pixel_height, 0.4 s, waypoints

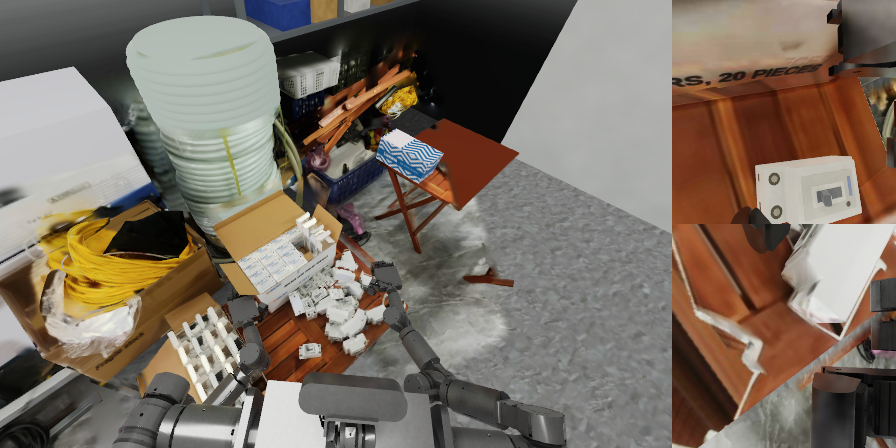R 218 1207 657, -19 98 4, -39 -4 -92, 74, tips -60 -51 145, -80 -135 144, -58 -157 143, -6 -90 64. L -328 1185 508, 5 100 4, -80 2 60, 101, tips -60 60 143, -83 172 130, -62 201 127, -11 105 33. Camera 1254, 2 77 64, 100 -3 0

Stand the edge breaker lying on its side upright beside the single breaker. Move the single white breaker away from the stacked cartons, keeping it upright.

R374286031502493498502t500500500i501501500m501501500r500500500 L252314033494501499503t500500500i500499500m500499500r500500499
